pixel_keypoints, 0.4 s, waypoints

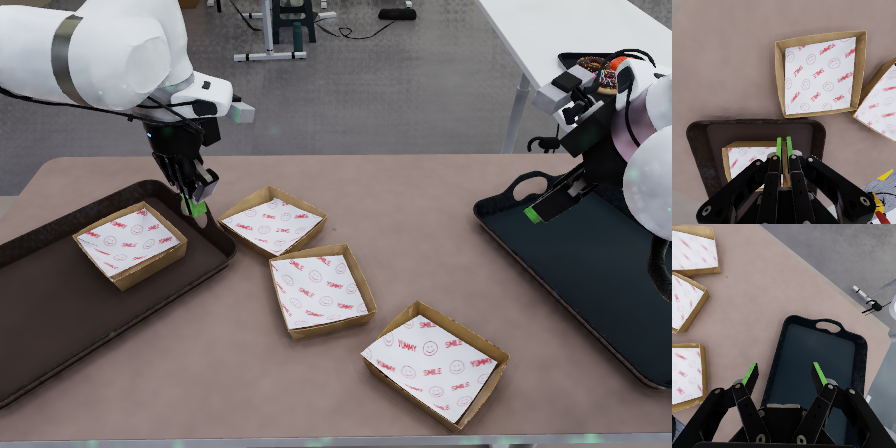R 299 -35 676, -19 34 92, 76 -55 36, 87. L -222 -29 764, 2 75 66, 75 42 -50, 9. Camera 564, 0 -75 -66

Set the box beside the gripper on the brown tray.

L370336622403437579391434587
